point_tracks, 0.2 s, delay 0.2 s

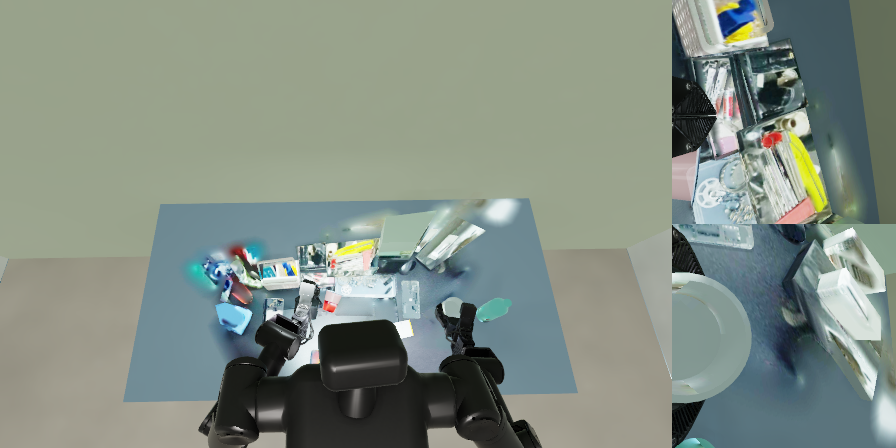R 449 323 1427, 14 -33 93, 98 18 -8, 85. L -82 248 1399, 14 -30 94, 98 21 -8, 0. Camera 1516, 0 -39 -92
0: (456.8, 325.4, 1.315)
1: (438.1, 304.6, 1.432)
2: (465.3, 310.0, 1.423)
10: (307.6, 305.5, 1.286)
11: (317.0, 289.9, 1.398)
12: (311.9, 288.7, 1.400)

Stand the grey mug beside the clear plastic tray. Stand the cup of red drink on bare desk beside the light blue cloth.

0: (456.4, 325.6, 1.316)
1: (442.9, 305.9, 1.431)
2: (459.4, 309.1, 1.425)
10: (310.9, 302.4, 1.286)
11: (325.8, 292.2, 1.400)
12: (308.2, 288.0, 1.406)
